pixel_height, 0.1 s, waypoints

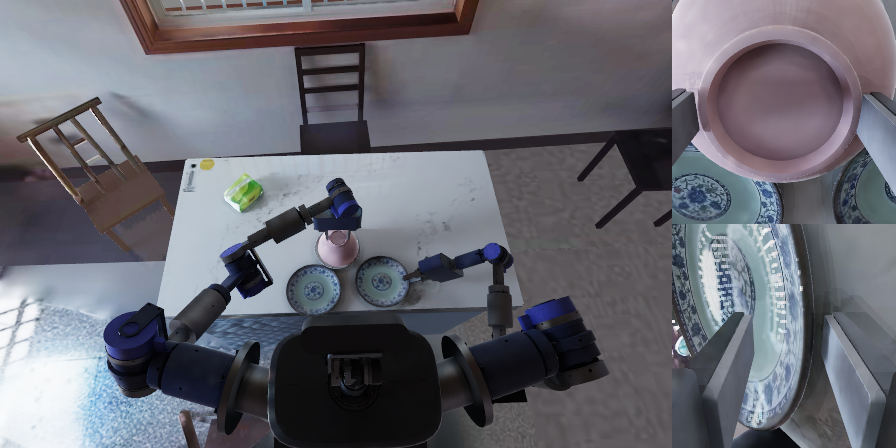R 235 1367 543, -76 65 -3, 65 76 1, 28. L -19 1274 669, 0 100 1, 100 0 3, 66. Camera 1399, -2 87 49, 100 2 0

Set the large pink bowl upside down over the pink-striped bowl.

R408279032500500502499 L338237122500500500493
